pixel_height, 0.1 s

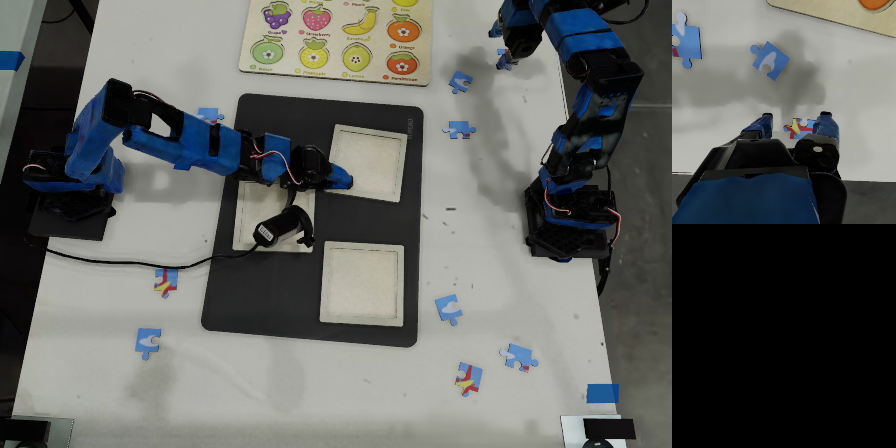R 261 630 499, -2 100 8, -11 -8 99, 46. L 29 652 300, 87 49 2, -49 87 -1, 2. Camera 681, 2 94 33, 100 -2 0

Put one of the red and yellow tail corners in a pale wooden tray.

R512051046498507500499 L342185010500500500499
